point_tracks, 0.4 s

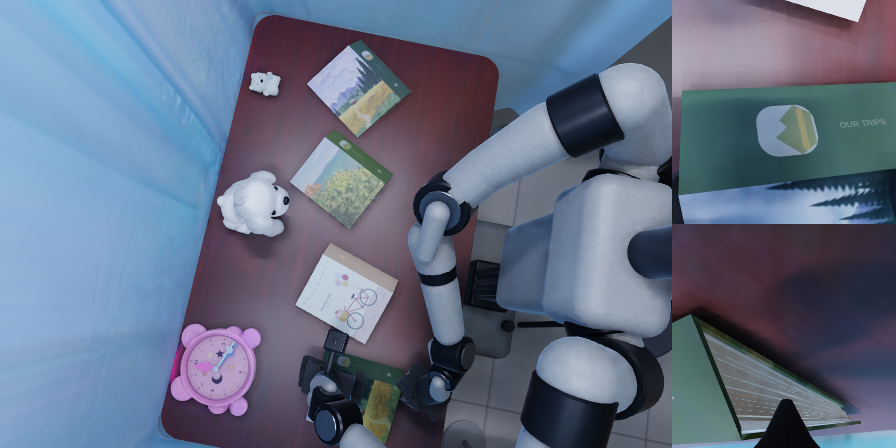R 149 377 1004, -42 43 80, 64 76 -7, 0. L 7 325 1002, 27 5 96, 94 21 -28, 89. Camera 1085, -1 -15 -99
0: (436.2, 387.9, 0.908)
1: (400.7, 392.2, 1.005)
2: (406.7, 399.4, 1.004)
10: (322.6, 388.9, 0.887)
11: (363.0, 380.1, 0.987)
12: (316.1, 365.1, 1.017)

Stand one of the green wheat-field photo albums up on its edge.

0: (429.3, 384.8, 0.916)
1: (392.4, 388.1, 1.011)
2: (397.9, 395.4, 1.010)
10: (325.9, 396.0, 0.847)
11: (363.9, 386.0, 0.952)
12: (315.0, 369.3, 0.976)
